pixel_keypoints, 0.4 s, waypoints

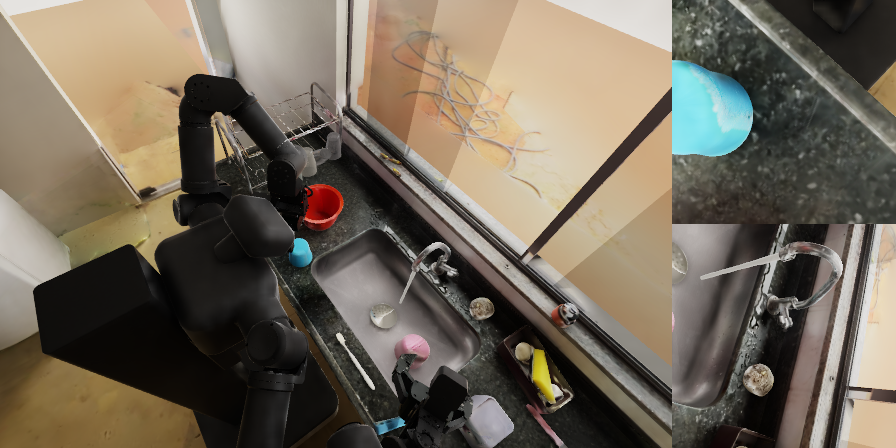R 220 307 720, 43 -19 88, 83 46 -30, 95. L -136 62 1142, -2 60 80, 22 -78 59, 95. Camera 1181, 0 -59 -81

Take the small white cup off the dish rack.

L469454500475465500477503513
